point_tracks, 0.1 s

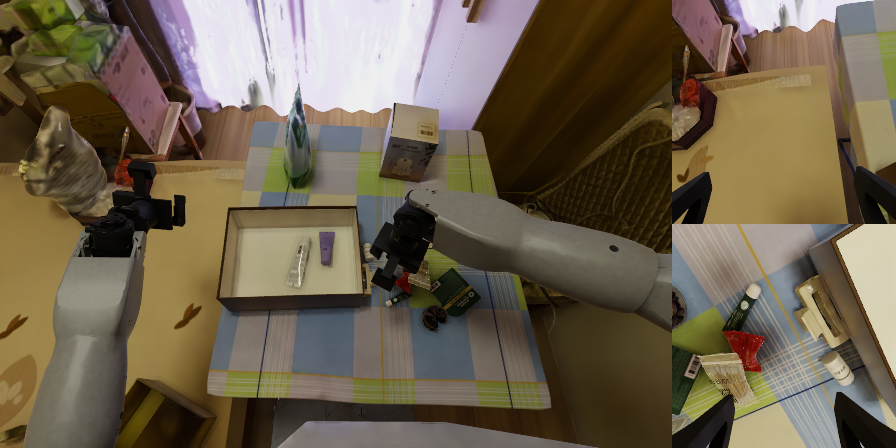R 131 86 762, -5 51 86, -88 -43 21, 61. L -395 -57 753, -9 -40 91, 99 10 14, 89. Base. Head 0 62. Camera 860, 2 -47 -88
0: (405.2, 236.5, 0.659)
1: (409.4, 269.8, 0.754)
2: (377.2, 253.6, 0.770)
10: (137.8, 219.3, 0.644)
11: (187.1, 201.5, 0.761)
12: (136.1, 196.3, 0.746)
base: (0.000, 0.000, 0.000)
head: (0.000, 1.083)

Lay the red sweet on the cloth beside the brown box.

0: (413.7, 241.8, 0.663)
1: (416.6, 274.9, 0.756)
2: (384.1, 257.8, 0.774)
10: (137.9, 219.4, 0.644)
11: (186.9, 201.5, 0.761)
12: (136.3, 196.4, 0.746)
